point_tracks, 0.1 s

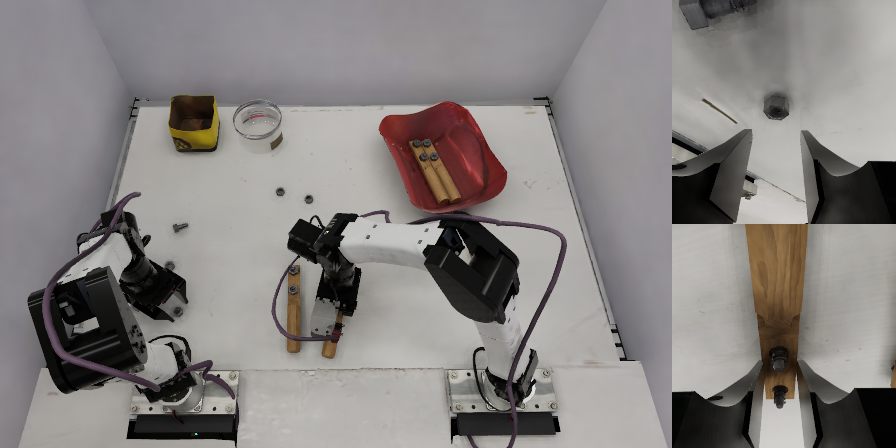R 13 136 1017, -1 61 80, -98 -17 11, 26. L -336 173 979, 0 50 87, 51 -75 43, 42. Camera 978, 0 -49 -87
0: (343.8, 256.6, 0.922)
1: (352.8, 289.4, 1.015)
2: (331.8, 285.4, 1.020)
10: (154.1, 284.9, 0.875)
11: (183.1, 295.2, 0.993)
12: (163.3, 320.0, 0.966)

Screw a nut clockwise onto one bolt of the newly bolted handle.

0: (343.7, 255.7, 0.921)
1: (346.6, 287.5, 1.015)
2: (337.5, 285.7, 1.017)
10: (154.0, 284.5, 0.876)
11: (183.3, 294.2, 0.994)
12: (163.4, 319.3, 0.967)
